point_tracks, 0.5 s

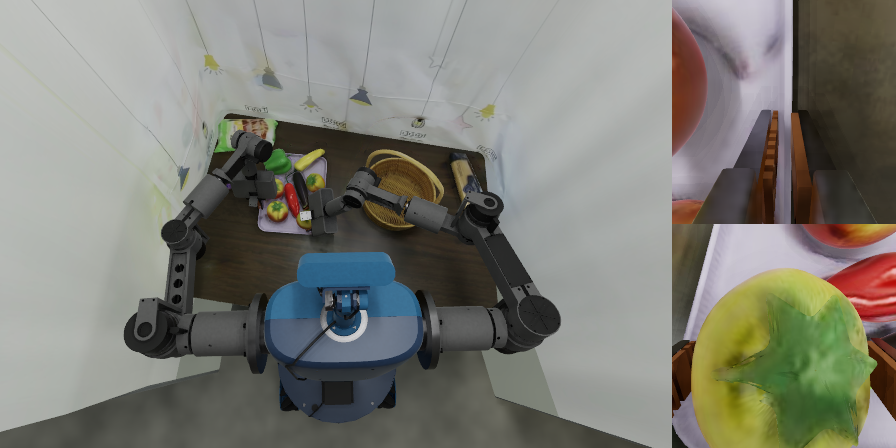R -94 -15 1199, -49 17 86, -13 -98 13, 68. L -261 -64 1232, 1 58 82, -100 -4 5, 5. Camera 1173, 1 -32 -95
0: (324.3, 212.3, 1.096)
1: (309.5, 232.5, 1.193)
2: (306.4, 206.7, 1.204)
10: (253.0, 182.0, 1.134)
11: (256.5, 205.3, 1.233)
12: (263.7, 205.6, 1.232)

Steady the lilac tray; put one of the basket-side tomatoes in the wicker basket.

0: (324.2, 212.5, 1.097)
1: (309.1, 230.2, 1.196)
2: (306.6, 209.2, 1.205)
10: (252.9, 182.0, 1.135)
11: (257.2, 205.4, 1.233)
12: (262.9, 205.6, 1.232)
